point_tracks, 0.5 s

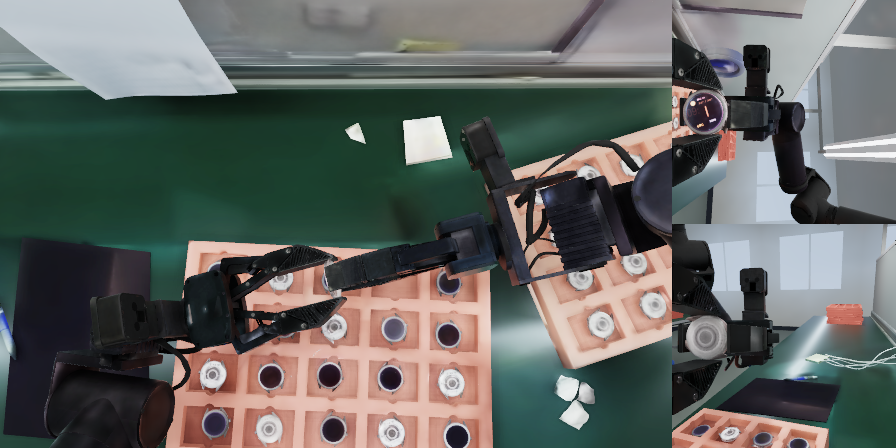R 5 59 490, -95 26 15, 20 19 96, 41. L -5 61 493, 95 -26 -14, 23 95 -23, 41. Camera 785, 2 -24 -97
0: (449.7, 250.5, 0.473)
1: (334.8, 276.1, 0.461)
2: (345.5, 280.2, 0.520)
10: (230.3, 305.9, 0.510)
11: (337.5, 307.7, 0.486)
12: (325.0, 253.2, 0.500)

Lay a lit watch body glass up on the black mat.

0: (449.7, 250.8, 0.473)
1: (332.9, 275.6, 0.452)
2: (347.0, 281.0, 0.529)
10: (230.3, 305.9, 0.510)
11: (336.5, 303.6, 0.487)
12: (325.9, 257.1, 0.499)
